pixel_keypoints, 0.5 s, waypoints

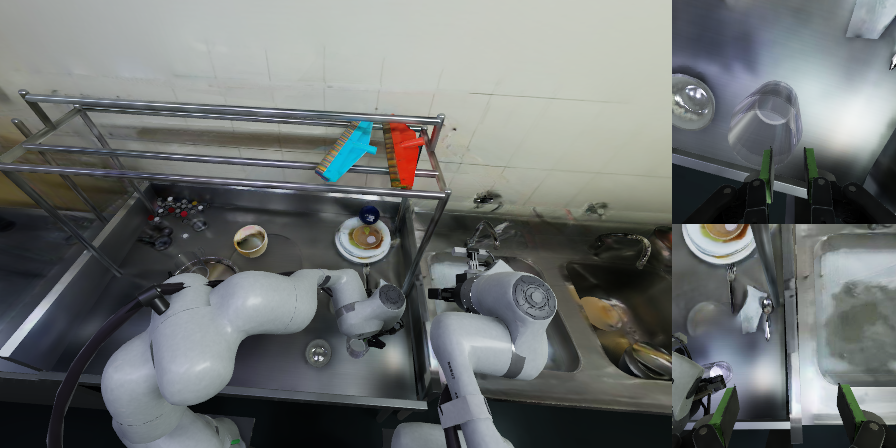R 316 197 769, 1 23 97, 100 5 -2, 87. L 114 385 954, -7 60 80, 97 -14 19, 30. Camera 1096, 2 -67 -74

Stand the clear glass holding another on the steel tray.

R633607500592604500633608500 L538656541538669536527673539
